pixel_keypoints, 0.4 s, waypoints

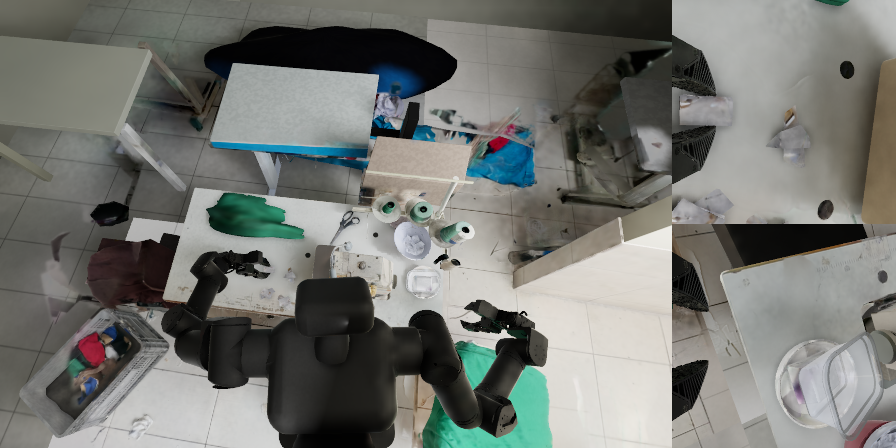R 502 357 1288, -36 14 92, 44 -85 30, 47. L -301 202 1459, 50 27 82, 7 94 -34, 29. Camera 1451, -1 -34 -94

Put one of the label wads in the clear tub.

R651641500624645501630626499 L411559479431572482431560479
